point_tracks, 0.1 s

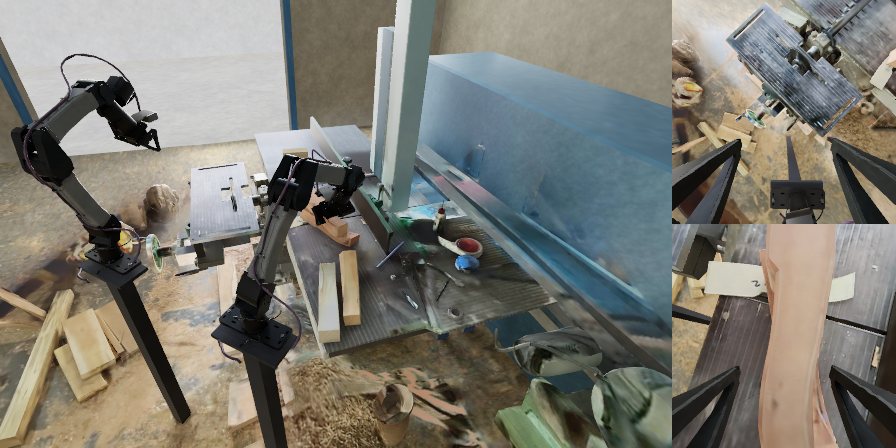R -24 -20 1327, -27 47 84, 83 -32 45, 90. L -642 -266 1260, 23 47 85, 89 26 -38, 90. Camera 832, 0 -81 -58
0: (338.7, 200.9, 1.226)
1: (316.2, 223.2, 1.303)
2: (342.1, 213.6, 1.352)
10: (121.6, 120.7, 1.158)
11: (158.5, 148.6, 1.239)
12: (135.9, 142.9, 1.281)

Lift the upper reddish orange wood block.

0: (338.3, 202.3, 1.230)
1: (315.8, 224.2, 1.307)
2: (341.9, 215.0, 1.355)
